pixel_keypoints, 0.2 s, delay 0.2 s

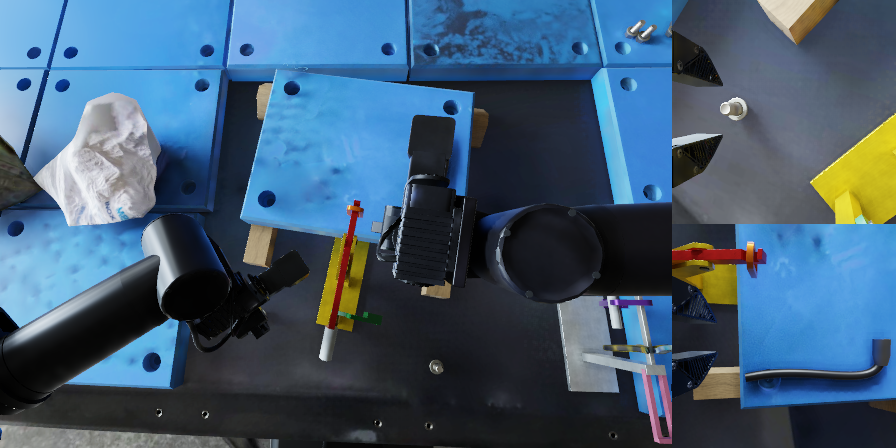R 117 16 556, 15 5 99, 98 15 -16, 26. L -171 188 704, -8 32 94, 58 79 -22, 44. Camera 764, -4 -24 -97

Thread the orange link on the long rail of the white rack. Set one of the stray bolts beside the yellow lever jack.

R527469526516477519540484525 L408628500428656499410614501
